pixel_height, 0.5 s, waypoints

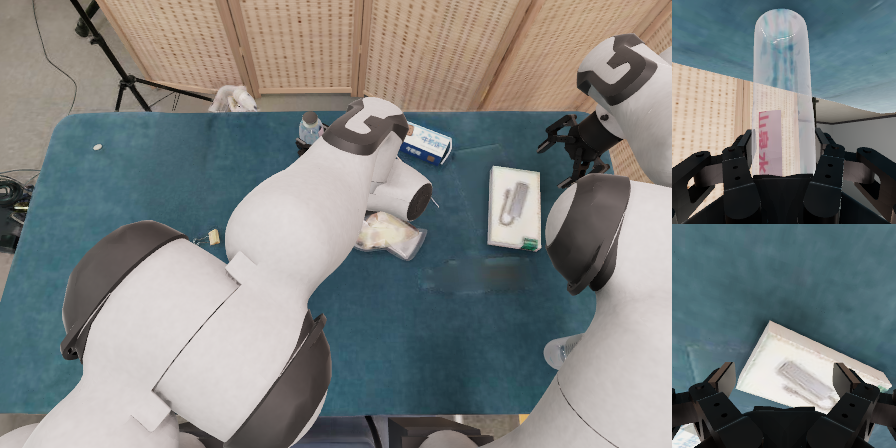R 473 792 446, -32 94 -11, 31 0 -95, 85. L -54 755 503, -58 44 68, -76 0 -65, 49. Camera 873, 0 93 37, 100 0 0

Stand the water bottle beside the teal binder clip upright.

R552168082500500500499 L312137120500500500536
